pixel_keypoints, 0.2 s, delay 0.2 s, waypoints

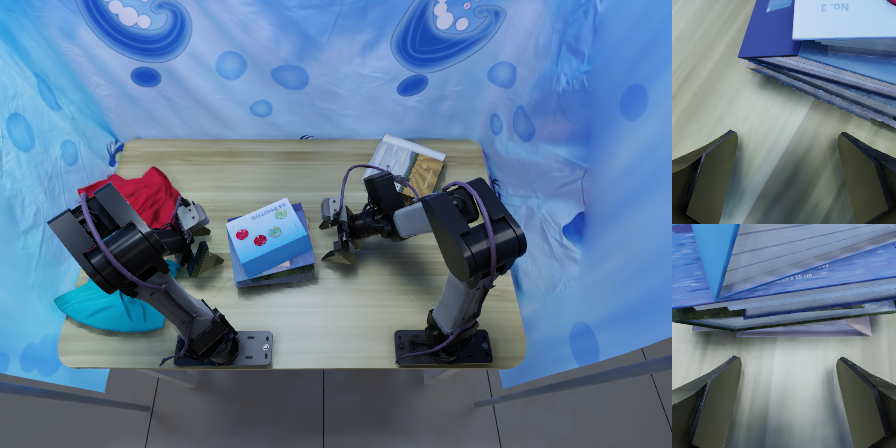R -27 43 935, -92 25 32, -9 -90 43, 78. L -290 49 928, 74 -11 66, 50 76 -43, 83. Camera 880, 0 -47 -88

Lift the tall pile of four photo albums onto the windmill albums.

R532509505485550507482496496 L329541513388554514374507511
